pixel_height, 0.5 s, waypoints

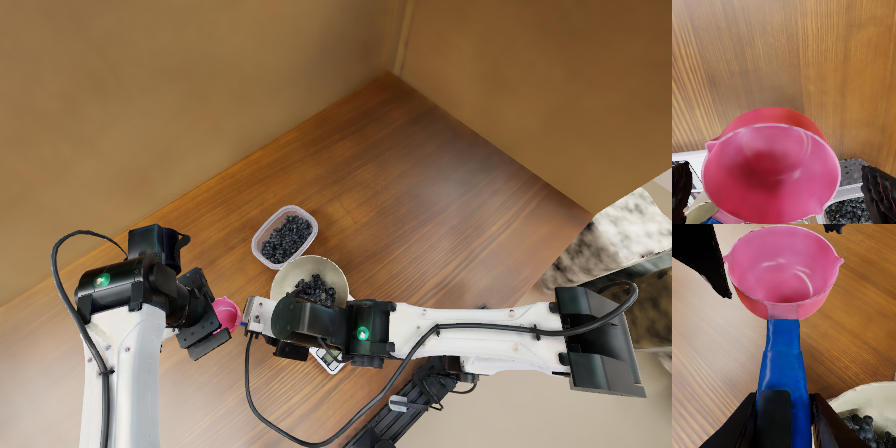R -126 615 79, -73 68 13, 17 -1 99, 24. L -227 599 94, 6 100 2, -53 1 85, 95. Camera 766, 0 90 43, 100 0 0

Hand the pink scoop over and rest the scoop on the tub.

R269325157499500500476 L177344207505502502501
